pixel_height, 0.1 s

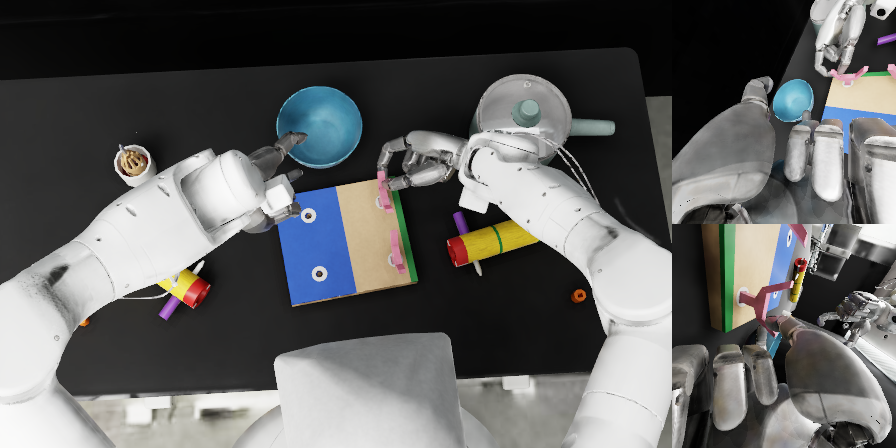R 74 1218 411, -75 52 -41, 11 -52 -85, 4, tips -47 -86 191, -46 -96 191, -30 -76 98, -10 -80 92, 9 -86 81. L -54 1078 396, 76 32 57, -11 92 -37, 70, tips -54 58 196, -55 138 197, -25 80 97, -5 82 91, 13 87 82. Camera 1283, 0 96 26, 100 0 0

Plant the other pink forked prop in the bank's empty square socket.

R382180064500501499530t498504503i499497502 L302160205500500500503t500501500i500500500
